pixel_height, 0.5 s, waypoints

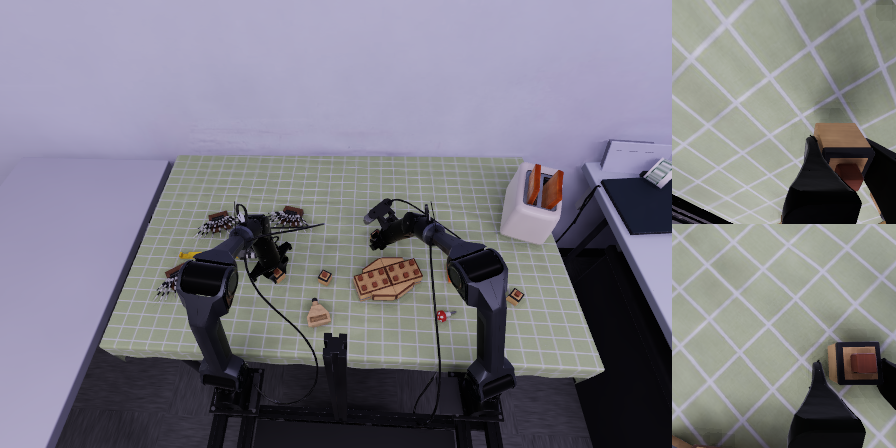R 112 984 633, -35 86 38, 74 0 67, 44. L -196 976 501, 13 99 -11, 67 0 74, 31. Camera 1016, -2 82 57, 100 2 0

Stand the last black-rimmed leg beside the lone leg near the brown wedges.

R399235092495500495510 L303267048501481498469
